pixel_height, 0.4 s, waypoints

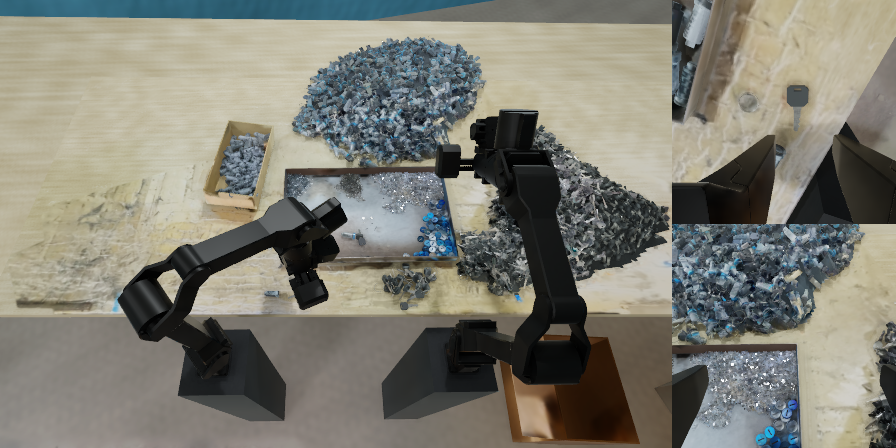R 294 622 528, 1 63 78, 100 -2 1, 86. L -69 806 329, -3 100 -1, 40 0 -91, 28. Camera 906, 1 87 50, 100 -2 0

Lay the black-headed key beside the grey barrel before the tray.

done
